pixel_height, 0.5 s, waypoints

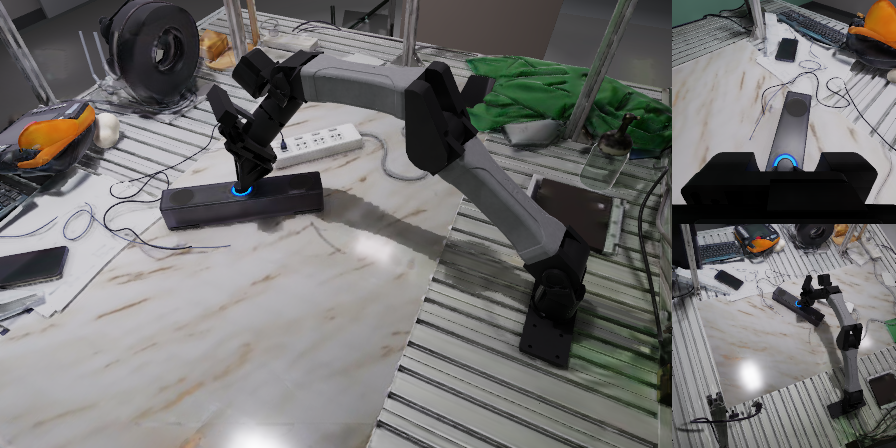R -190 569 648, -67 68 -29, -38 2 93, 24. Camera 645, -2 73 68, 100 2 0

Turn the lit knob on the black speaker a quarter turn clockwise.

R245182077499525500489
